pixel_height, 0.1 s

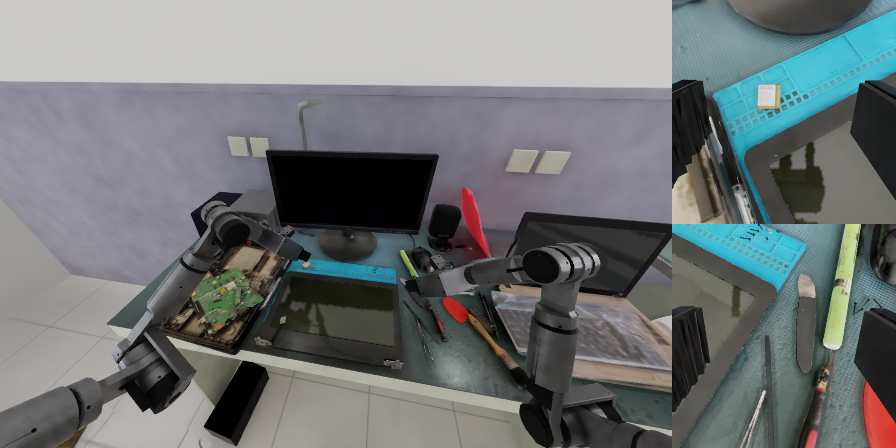R 230 460 407, -22 78 59, 94 0 34, 72. L -122 462 532, 38 77 52, 80 1 -61, 72. Base. Camera 578, 0 56 83, 100 0 0

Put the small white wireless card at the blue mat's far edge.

R424282117500500500499 L296251115 B510499502
